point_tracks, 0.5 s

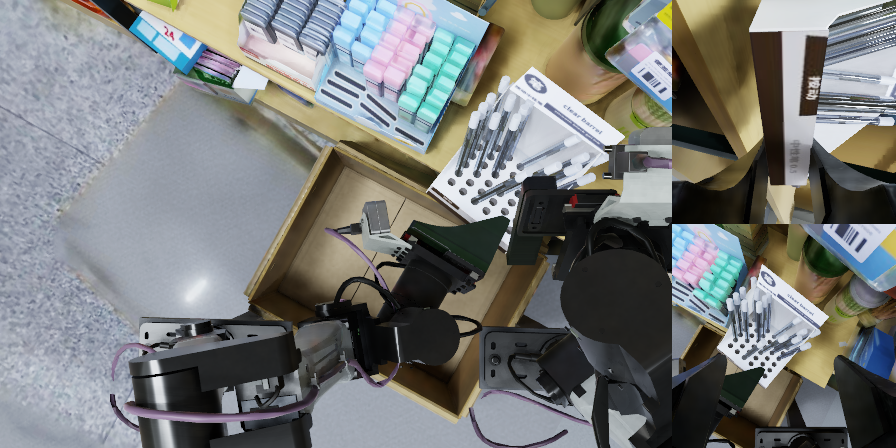R 211 -29 542, 7 -82 57, 99 0 -12, 87. L 188 3 782, 52 -81 25, 8 -25 -97, 29. Camera 872, -9 -3 -100
0: (612.6, 318.2, 0.473)
1: (521.9, 189.2, 0.548)
2: (654.4, 188.7, 0.535)
10: (443.9, 310.9, 0.751)
11: (498.2, 221.7, 0.758)
12: (485.5, 231.7, 0.806)

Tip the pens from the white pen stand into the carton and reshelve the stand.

0: (612.6, 318.2, 0.473)
1: (522.0, 189.2, 0.548)
2: (654.5, 188.6, 0.535)
10: (444.2, 311.0, 0.749)
11: (498.0, 222.2, 0.758)
12: (487.5, 230.8, 0.799)
